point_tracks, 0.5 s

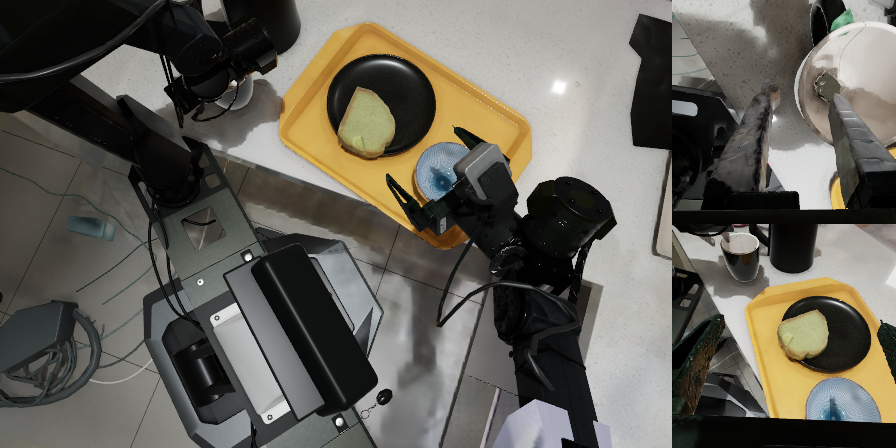R 114 -79 576, -54 -70 47, 82 -57 10, 100. L -221 -227 759, -30 -22 93, 77 -64 10, 36. Camera 812, 0 -20 -98
0: (496.6, 228.1, 0.520)
1: (389.3, 187.5, 0.570)
2: (466.4, 133.6, 0.582)
10: (203.5, 80.1, 0.647)
11: (214.3, 74.5, 0.761)
12: (186.9, 95.5, 0.756)

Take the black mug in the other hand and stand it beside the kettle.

0: (492.9, 228.6, 0.530)
1: (388.2, 189.3, 0.583)
2: (464.5, 137.7, 0.597)
10: (200.0, 70.6, 0.608)
11: (213.4, 65.5, 0.722)
12: (184.3, 87.5, 0.717)
